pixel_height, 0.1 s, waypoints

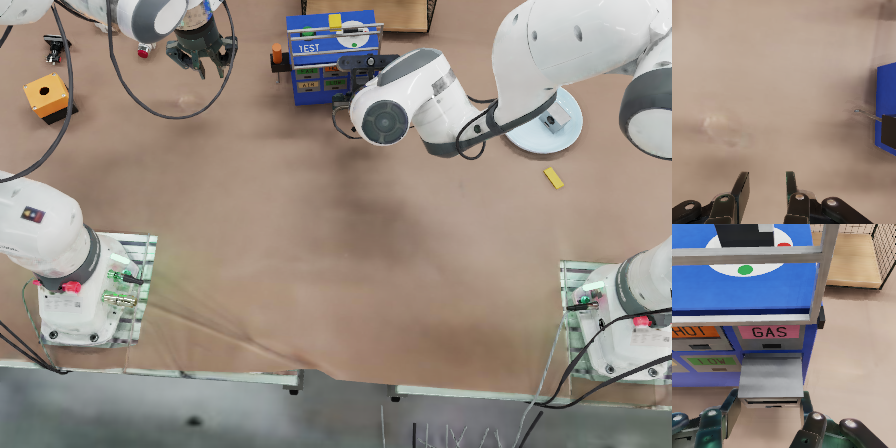R 58 980 635, -3 77 64, 100 0 5, 50. L -252 918 655, 0 100 0, 100 0 9, 29. Camera 1061, 0 94 34, 100 0 0

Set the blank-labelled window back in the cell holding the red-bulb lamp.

R364096080500500500460 L212072142499500500501
